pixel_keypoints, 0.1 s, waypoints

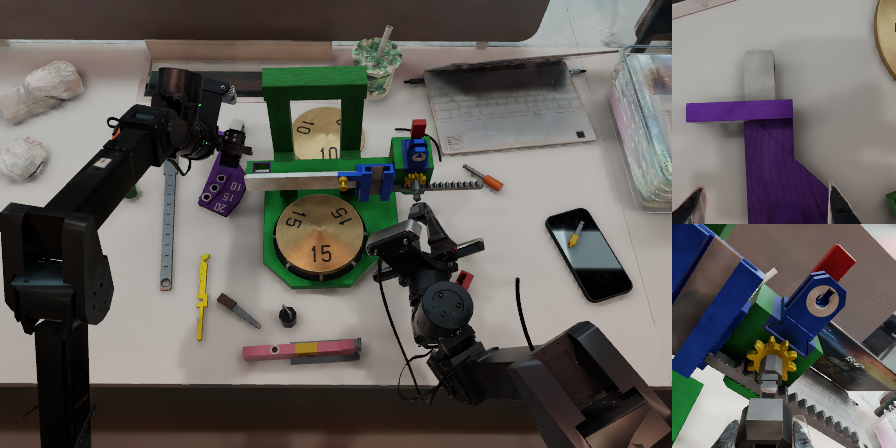R 125 -13 827, -3 -87 49, 80 -31 -51, 24. L -204 -134 973, 15 -5 99, 96 24 -13, 55. Camera 862, 1 -48 -88

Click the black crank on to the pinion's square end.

R594598497575488492593478501 L355375501401392501364379501
